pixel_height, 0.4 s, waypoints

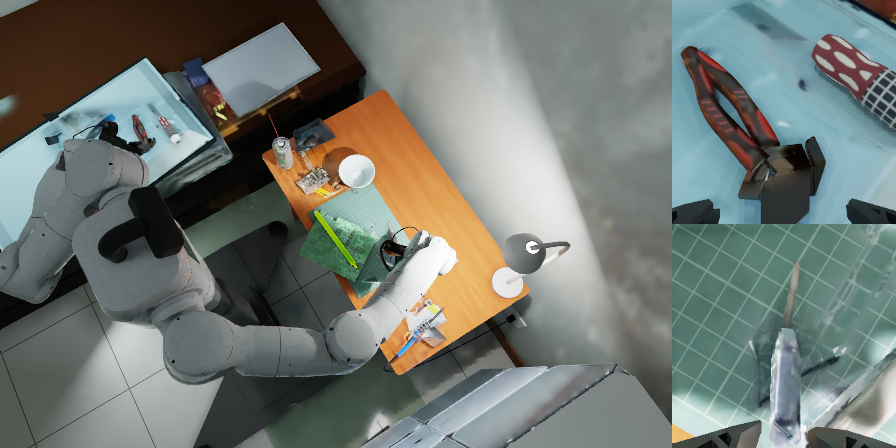R 176 1355 299, -19 98 11, 50 0 86, 19. L -604 1303 657, 10 80 60, 99 0 -16, 46. Camera 1393, 0 95 30, 100 0 0

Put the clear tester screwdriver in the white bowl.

R392263024500500499502 L132143090500500500501
